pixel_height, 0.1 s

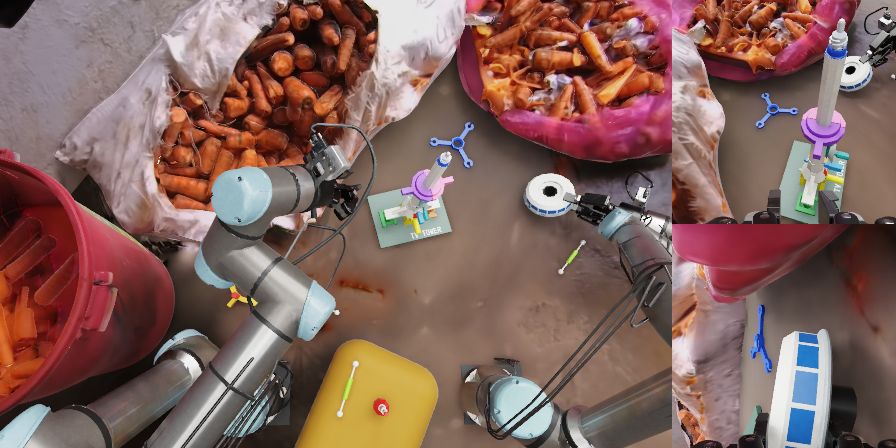R 611 1193 353, -83 36 44, 31 93 -17, 38. L 28 847 289, 52 79 33, 50 4 -87, 29. Camera 1265, 0 97 24, 100 0 0

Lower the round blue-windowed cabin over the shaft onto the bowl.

R569202082500500500462 L358182419492506501499
